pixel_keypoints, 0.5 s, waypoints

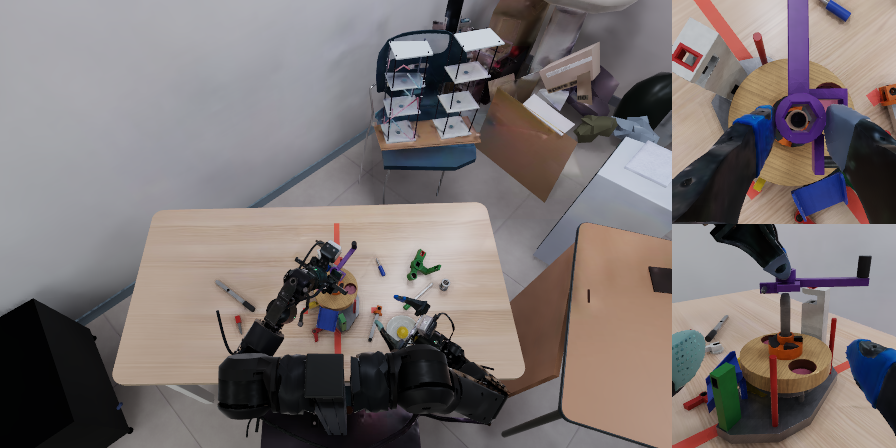R 137 230 1076, -80 -57 18, 59 -69 42, 83. L -6 132 1122, 41 -4 91, 80 49 -34, 26. Camera 1224, -2 -52 -86

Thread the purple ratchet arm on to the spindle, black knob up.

R589671500542650502560609498 L479586511502580513493571509
